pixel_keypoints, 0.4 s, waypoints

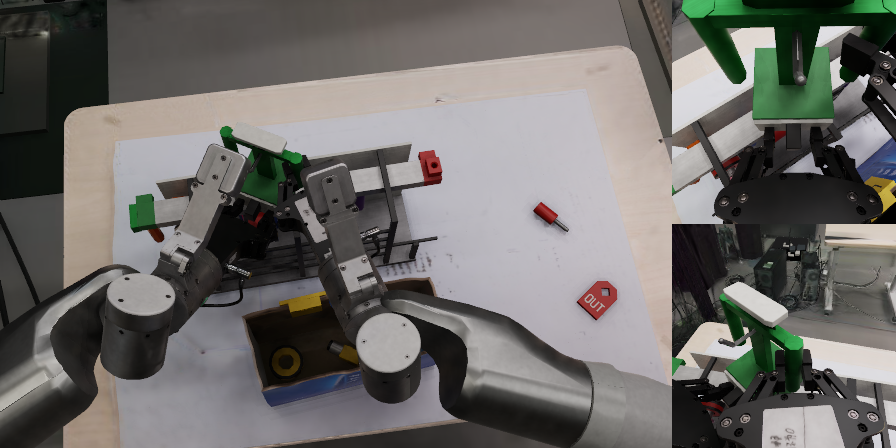R -43 -59 809, -37 -74 56, 92 -36 13, 14. L -103 -11 858, 30 -42 86, 92 36 -15, 32. Camera 1030, 0 -36 -93

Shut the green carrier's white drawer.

R516522507454421503469408502 L356574463427513467383487468
